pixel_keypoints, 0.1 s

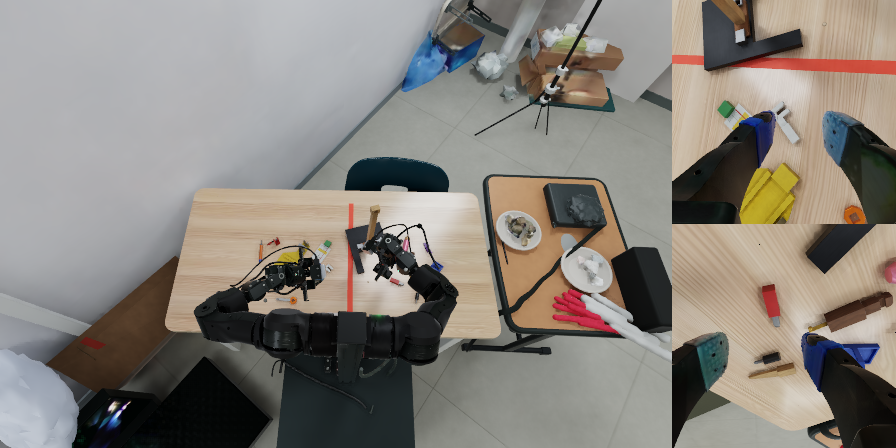R 189 157 1292, 14 46 88, 57 -77 31, 46. L -48 161 1217, 65 4 76, 12 98 -15, 30. Camera 1328, 0 -46 -89

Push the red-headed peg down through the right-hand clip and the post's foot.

R551548529551585516560558522 L459576500486586500485559501
